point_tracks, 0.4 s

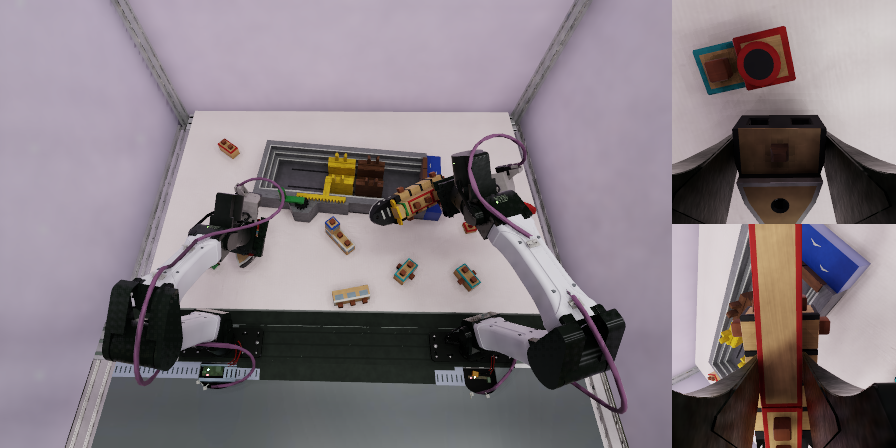R 251 -79 871, 11 -29 95, 36 90 23, 31. L -236 57 998, 12 -4 99, 98 19 -11, 63. Camera 935, -2 -48 -88
0: (449.9, 203.1, 0.757)
1: (437.2, 181.4, 0.865)
2: (443.6, 201.1, 0.877)
10: (232.8, 249.4, 0.879)
11: (264.9, 247.5, 0.993)
12: (236.3, 241.7, 1.003)

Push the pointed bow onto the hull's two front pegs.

0: (448.7, 204.9, 0.754)
1: (435.8, 187.1, 0.865)
2: (438.8, 194.4, 0.870)
10: (230.5, 242.2, 0.860)
11: (256.9, 237.4, 0.976)
12: (242.2, 234.4, 0.981)
